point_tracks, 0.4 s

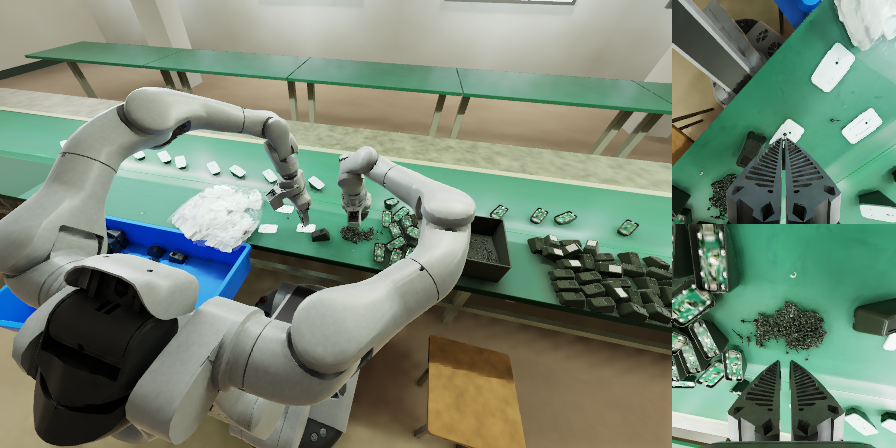R 89 -25 1021, 15 34 93, -99 -1 16, 16. L -117 -3 1006, 13 64 76, -54 -60 59, 2. Camera 751, 1 -70 -71
0: (356.4, 205.0, 0.909)
1: (363.4, 217.6, 1.018)
2: (354.2, 217.5, 1.024)
10: (298.0, 201.2, 0.915)
11: (304.2, 221.5, 1.013)
12: (306.8, 224.8, 1.000)

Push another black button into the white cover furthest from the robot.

0: (357.5, 203.8, 0.912)
1: (363.8, 218.3, 1.019)
2: (354.4, 217.3, 1.025)
10: (298.3, 201.1, 0.925)
11: (304.3, 221.3, 1.023)
12: (306.7, 224.4, 1.011)
